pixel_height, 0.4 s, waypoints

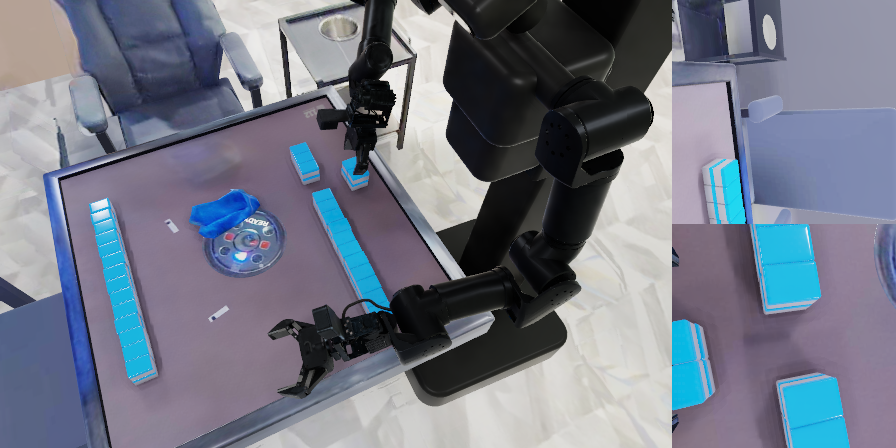R 43 1017 912, -22 97 -10, -23 5 97, 92. L -132 935 322, -94 23 -23, -23 2 97, 107. Camera 1116, 0 82 57, 100 0 0

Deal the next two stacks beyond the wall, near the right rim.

R335183090478591492484
